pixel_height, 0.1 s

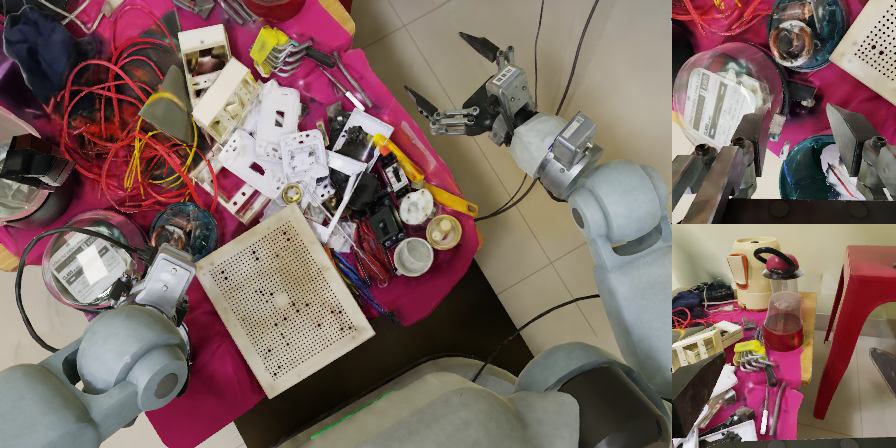R 125 813 333, -68 26 69, 71 -1 70, 101. L -249 894 46, -21 94 29, 86 31 -40, 41. Camera 1060, 0 99 14, 100 0 0

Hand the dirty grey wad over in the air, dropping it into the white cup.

L158289156490507505499
